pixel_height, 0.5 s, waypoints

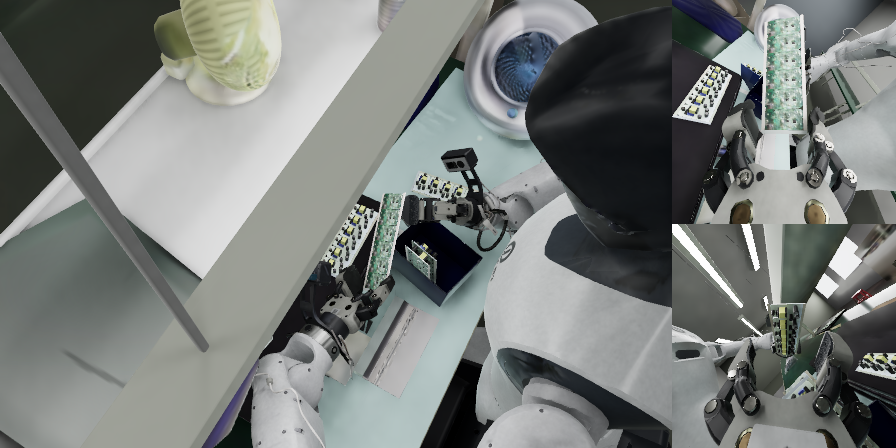R 157 943 544, -82 -51 -24, -57 72 41, 87. L 67 951 404, 59 15 79, 68 -62 -39, 68. Camera 1187, 0 88 48, 100 0 0

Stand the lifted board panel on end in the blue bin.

R398208268500500500501 L373279236500500500459
